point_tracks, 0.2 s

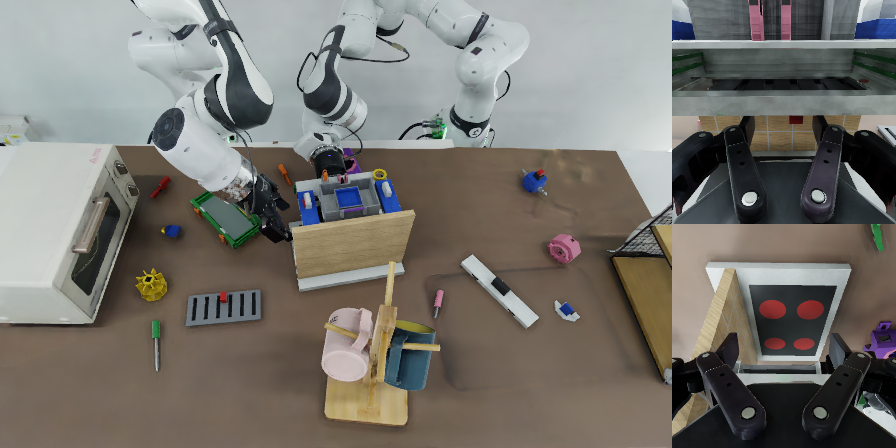R -103 -2 919, 47 43 77, -20 -80 57, 81. L 12 -25 956, 19 81 -55, -98 15 -12, 59. Camera 884, 2 -58 -81
0: (255.0, 196.5, 0.826)
1: (292.1, 241.9, 0.890)
2: (285.7, 205.2, 0.948)
10: (331.3, 173.7, 1.022)
11: (324.2, 215.4, 0.951)
12: (358.0, 210.4, 0.961)

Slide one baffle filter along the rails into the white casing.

0: (255.0, 196.5, 0.827)
1: (292.1, 242.0, 0.890)
2: (285.6, 205.1, 0.948)
10: (331.2, 173.4, 1.023)
11: (324.0, 214.7, 0.951)
12: (357.6, 209.9, 0.960)
